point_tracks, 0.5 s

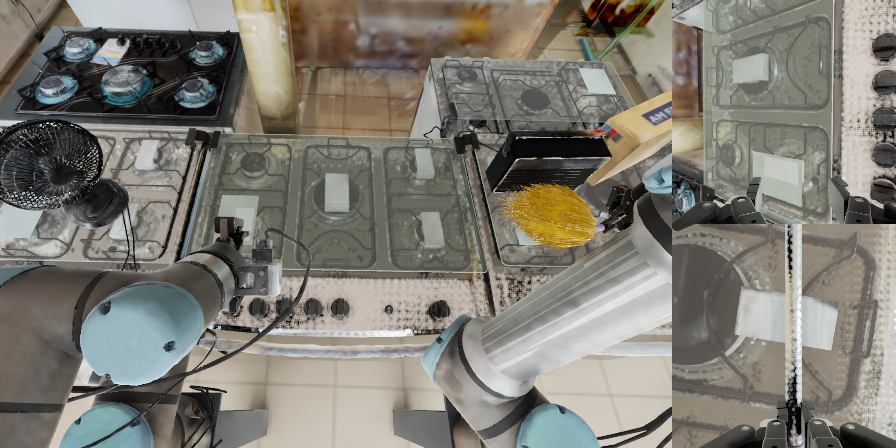R 653 6 803, -2 48 88, 15 87 -47, 13. L -159 48 568, -2 -13 99, -2 99 13, 59. Camera 763, 2 -48 -88
0: (650.8, 199.2, 0.698)
1: (604.9, 220.5, 0.811)
2: (612.4, 232.6, 0.795)
10: (218.8, 271.1, 0.449)
11: (242.6, 274.9, 0.573)
12: (241.8, 229.1, 0.563)

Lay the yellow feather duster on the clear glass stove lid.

0: (649.9, 183.6, 0.622)
1: (601.1, 211.8, 0.732)
2: (606.0, 219.9, 0.723)
10: (218.8, 271.0, 0.449)
11: (242.6, 275.1, 0.573)
12: (241.8, 229.0, 0.563)
